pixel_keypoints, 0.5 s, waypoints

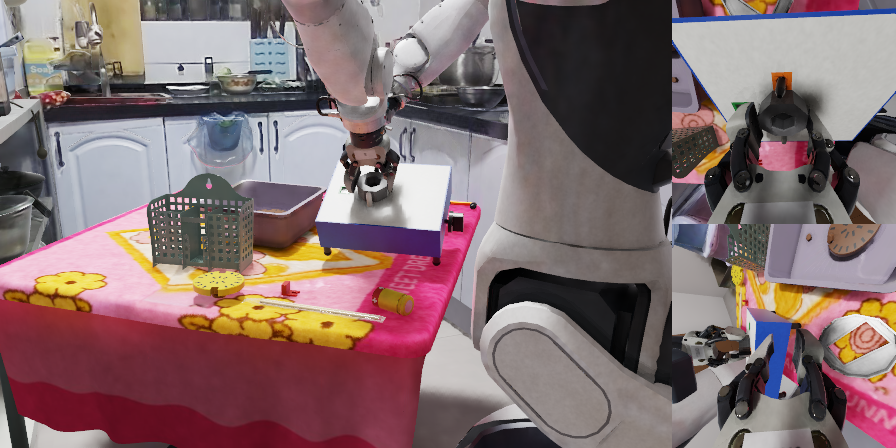R 34 -151 1299, -54 81 -23, 7 32 94, 26. L 70 -70 1151, 14 71 69, 96 7 -27, 61. Camera 395, 0 -96 -28

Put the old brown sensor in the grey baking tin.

R546329500515386498516402502 L504426437535465468514462462
